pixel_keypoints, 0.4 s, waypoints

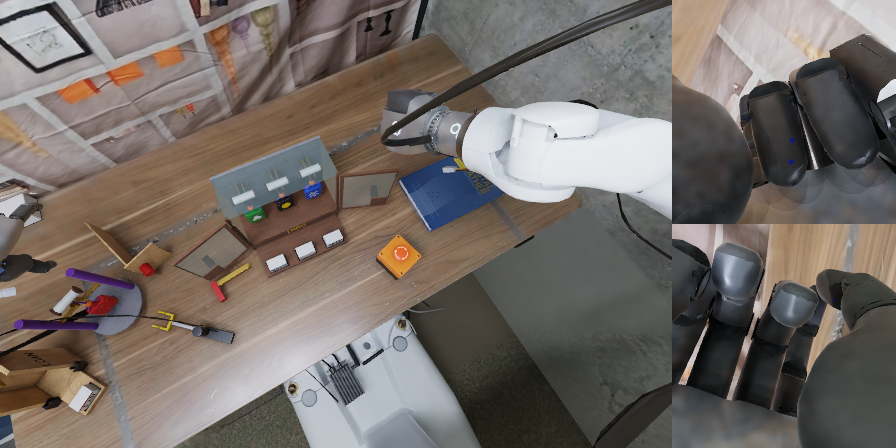R 139 -174 561, 37 -42 83, 87 46 -16, 0, tips -37 -156 230, -40 -161 231, -11 -127 172, 11 -127 167, 23 -134 139. L -555 31 567, -49 10 86, -25 -97 -2, 92, tips -87 113 217, -89 226 215, -32 148 128, -13 151 125, 2 166 111. Camera 776, 0 -33 -94

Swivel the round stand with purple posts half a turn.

R562377500571353500581360500t500500500i500500500 L198533512212492509229582509t500500500i500499500
